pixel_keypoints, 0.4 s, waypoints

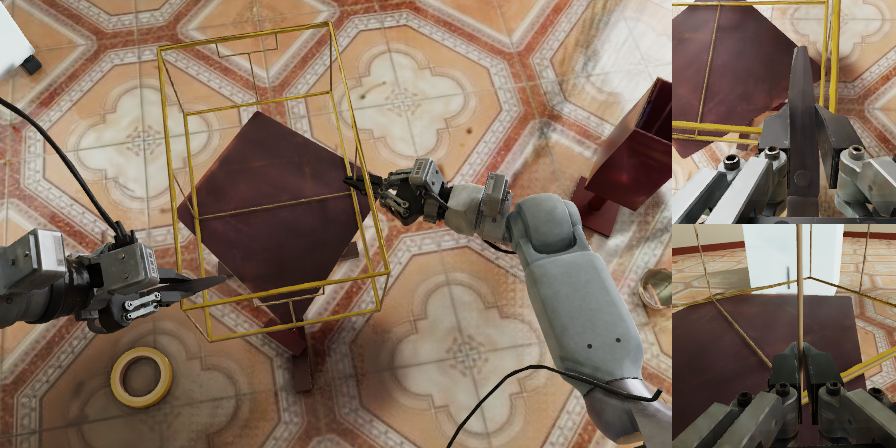R 21 -67 973, -92 -25 29, 35 -86 36, 5. L -178 75 742, 57 8 82, 28 92 -28, 16. Camera 1186, 0 -40 -92

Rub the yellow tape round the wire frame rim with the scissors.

R589466505513448508517432506 L266600512354610514351587508
